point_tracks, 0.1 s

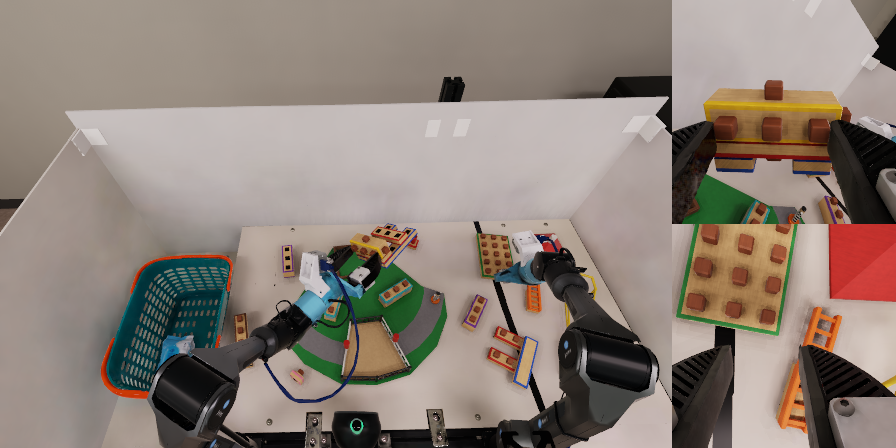R 497 137 937, 22 22 95, 96 -20 -18, 44. L 60 74 808, 68 -60 43, 62 13 -78, 76. Camera 905, -1 -63 -78
0: (534.2, 271.0, 0.823)
1: (507.3, 276.9, 0.943)
2: (532.6, 272.8, 0.932)
10: (326.3, 290.7, 0.756)
11: (376.3, 260.0, 0.771)
12: (348.5, 251.6, 0.845)

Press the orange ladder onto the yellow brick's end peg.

0: (545.2, 276.4, 0.825)
1: (515.3, 287.5, 0.940)
2: (541.5, 288.0, 0.928)
10: (327.2, 289.1, 0.750)
11: (372.0, 256.1, 0.773)
12: (356.3, 250.2, 0.817)
